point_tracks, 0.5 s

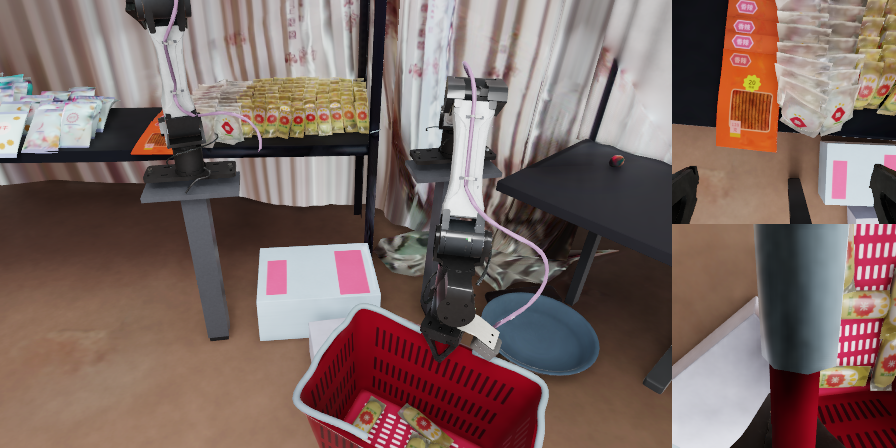R 191 238 868, -4 89 45, -47 38 -80, 6. L -414 -486 1141, -6 51 86, 99 -8 12, 90. Camera 518, 0 -84 -54
0: (449.8, 300.2, 0.813)
1: (441.9, 349.3, 0.878)
2: (437.9, 357.7, 0.857)
10: (151.6, -24.4, 1.038)
11: (188.4, 22.6, 1.147)
12: (141.7, 24.0, 1.134)

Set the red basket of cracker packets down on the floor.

0: (462.7, 348.4, 0.839)
1: (462.2, 396.0, 0.895)
2: (465.0, 403.8, 0.877)
